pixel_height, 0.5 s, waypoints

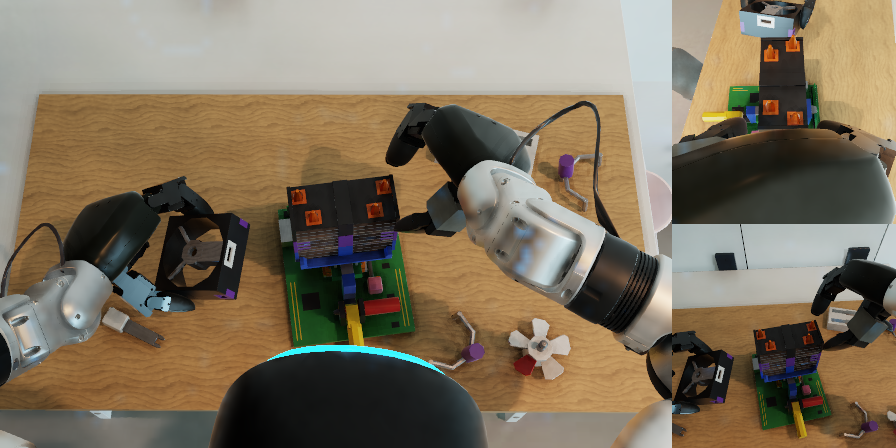R 53 700 323, -66 75 -8, -11 0 99, 55, tips -32 50 137, -33 114 128, -56 40 57. L -141 777 288, 68 74 -3, 14 -9 99, 75, tips 10 40 133, 9 128 136, 43 42 57. Camera 859, -1 92 38, 100 1 0

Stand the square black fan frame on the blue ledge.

R401190159500500500506t500501500m500500500 L270320104513533463455t500500500
